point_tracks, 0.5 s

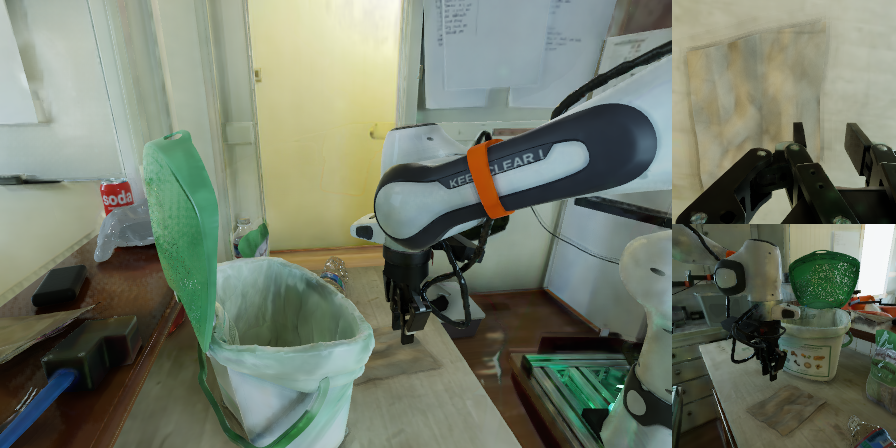R 116 185 622, 2 93 36, 24 34 -91, 36. Camera 485, -1 -94 -35
0: (405.7, 269.3, 0.578)
1: (396.1, 320.8, 0.647)
2: (409.2, 340.5, 0.596)

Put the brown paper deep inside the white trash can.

0: (402.2, 288.9, 0.588)
1: (392.1, 338.1, 0.656)
2: (404.5, 358.7, 0.605)
